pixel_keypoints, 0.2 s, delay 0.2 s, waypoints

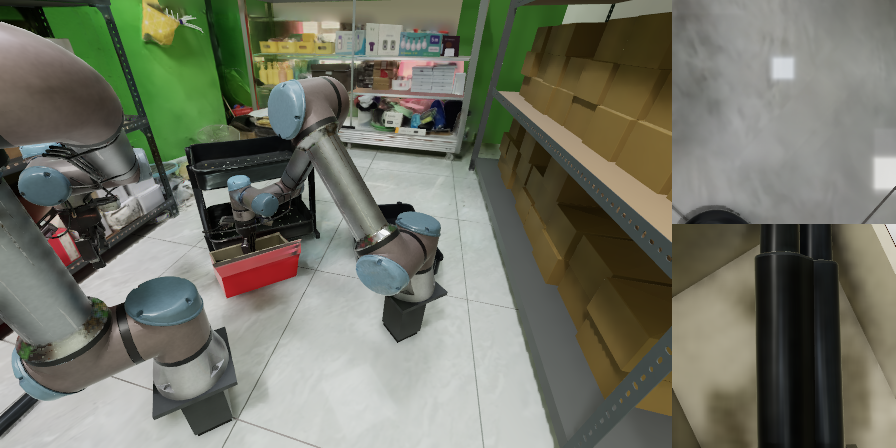R -332 119 1173, 0 85 53, -4 -53 85, 42. L -638 94 817, 0 85 53, 44 47 -76, 87. Camera 835, 0 -85 -53

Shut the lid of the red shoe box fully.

R411496484414541489417530481 L249496500266569496272535504
